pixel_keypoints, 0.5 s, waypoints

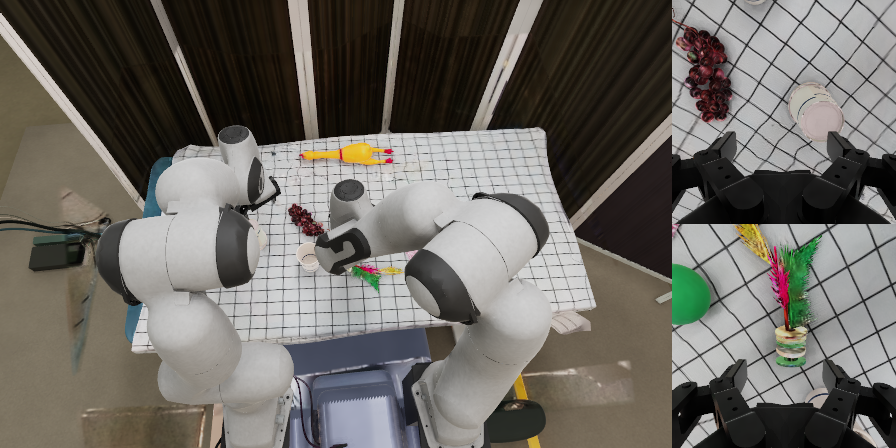R 29 81 1217, 0 48 88, -48 77 -42, 71. L -226 -44 1225, 2 49 87, -78 55 -29, 85. Camera 1184, -2 -49 -87

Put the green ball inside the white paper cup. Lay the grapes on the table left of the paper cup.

R538481486543492489526534484 L463448539451497534481467537
